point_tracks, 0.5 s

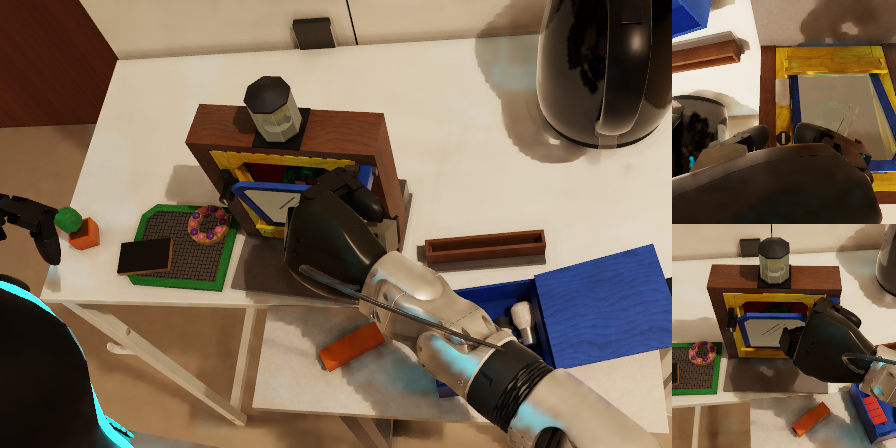R 15 -12 669, 27 -35 90, -96 -10 25, 26, tips -30 66 127, -26 99 122, -56 44 54. L -299 46 671, 45 61 65, 58 -76 30, 28, tips 7 67 131, 3 101 134, 43 41 59. Camera 708, -20 -47 -86
0: (315.4, 258.7, 0.561)
1: (373.9, 213.7, 0.664)
2: (329.3, 209.2, 0.675)
3: (-0.030, 0.066, 0.127)
4: (-0.026, 0.099, 0.122)
5: (-0.056, 0.044, 0.054)
10: (-65.2, 194.1, 0.593)
11: (53.2, 252.2, 0.678)
12: (19.2, 289.4, 0.664)
13: (0.007, 0.067, 0.131)
14: (0.003, 0.101, 0.134)
15: (0.043, 0.041, 0.059)

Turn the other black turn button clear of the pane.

0: (317.5, 309.0, 0.534)
1: (382.2, 254.1, 0.635)
2: (328.2, 248.9, 0.649)
10: (-64.8, 193.9, 0.593)
11: (55.8, 249.4, 0.679)
12: (17.1, 291.8, 0.663)
13: (0.007, 0.068, 0.131)
14: (0.003, 0.101, 0.133)
